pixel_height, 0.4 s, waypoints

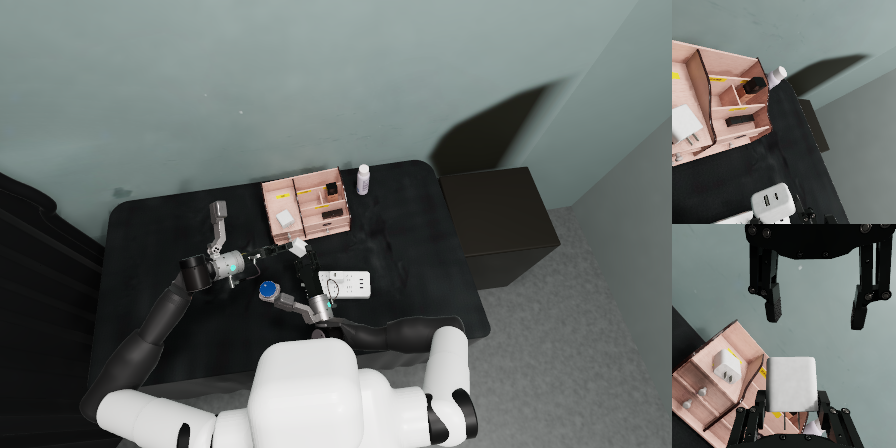R -119 1043 426, -30 -14 94, 64 -77 8, 48. L -173 976 417, 69 52 49, 68 -70 -21, 62. Camera 1240, -2 89 45, 100 2 0

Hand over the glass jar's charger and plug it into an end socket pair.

R305249202516510504455 L282247264500500500501
